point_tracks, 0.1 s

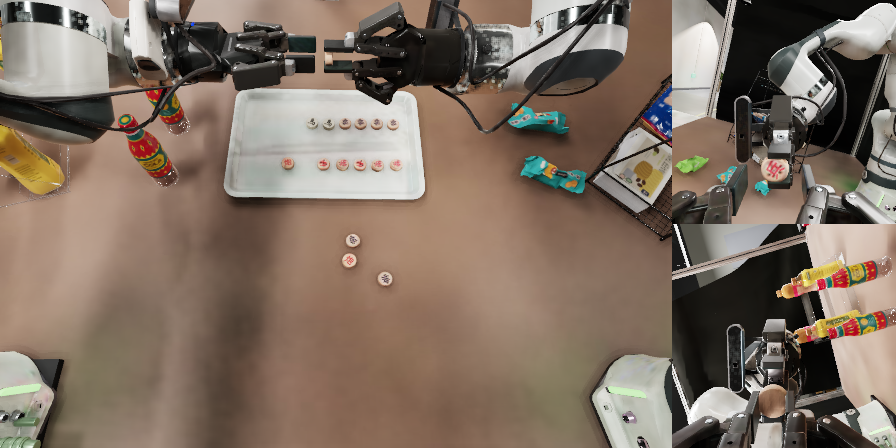R -2 -226 528, -100 -1 -2, -2 63 77, 23. L -38 -230 527, 100 0 3, 2 77 -63, 49. Camera 700, 2 -41 -91
0: (422.4, 58.6, 0.530)
1: (334.6, 41.0, 0.511)
2: (334.0, 72.0, 0.544)
10: (218.4, 53.1, 0.524)
11: (307.2, 67.0, 0.505)
12: (308.4, 41.6, 0.549)

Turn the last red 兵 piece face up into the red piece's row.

0: (422.4, 58.3, 0.530)
1: (334.4, 49.7, 0.520)
2: (334.1, 64.0, 0.535)
10: (233.9, 52.9, 0.526)
11: (322.8, 66.8, 0.507)
12: (322.9, 41.3, 0.551)
